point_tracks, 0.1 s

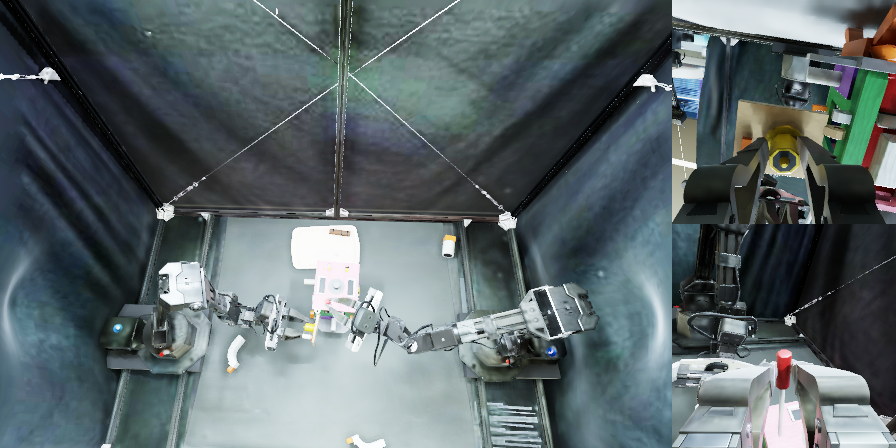R -14 195 988, -86 -34 39, 42 -89 17, 11. L -75 293 1126, 99 15 -6, 15 -81 57, 21. Camera 1254, 2 -44 -90
0: (373.9, 324.1, 0.941)
1: (327.7, 308.9, 0.985)
2: (333.1, 297.3, 0.990)
10: (267.6, 321.4, 1.133)
11: (310.7, 321.4, 1.138)
12: (307.9, 335.4, 1.114)

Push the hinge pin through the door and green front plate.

0: (362.0, 331.0, 0.929)
1: (321.3, 304.6, 0.980)
2: (326.4, 298.1, 0.984)
10: (267.6, 321.4, 1.133)
11: (310.0, 324.9, 1.132)
12: (308.6, 331.7, 1.120)
